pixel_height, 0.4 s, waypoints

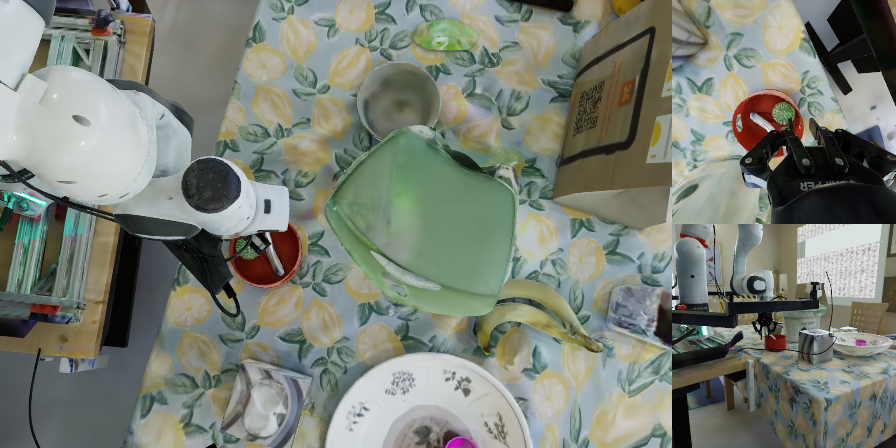R -160 1199 169, -2 100 0, -70 -1 72, 35. Camera 1265, 0 99 14, 100 0 0

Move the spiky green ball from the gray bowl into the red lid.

R241225066500500498499
